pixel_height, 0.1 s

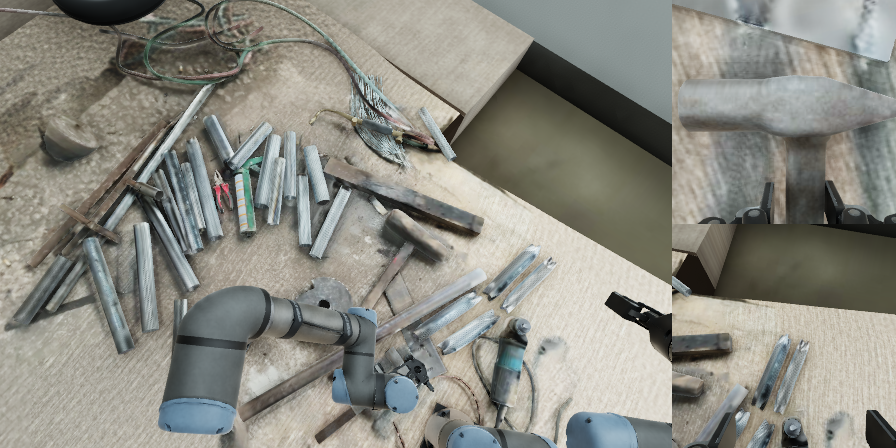R 552 713 84, 22 86 46, 89 1 -45, 87. L 153 1232 -79, 2 100 1, 59 0 -81, 37. Camera 1258, 0 95 33, 100 0 0

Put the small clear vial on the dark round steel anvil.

L388384049500500500500
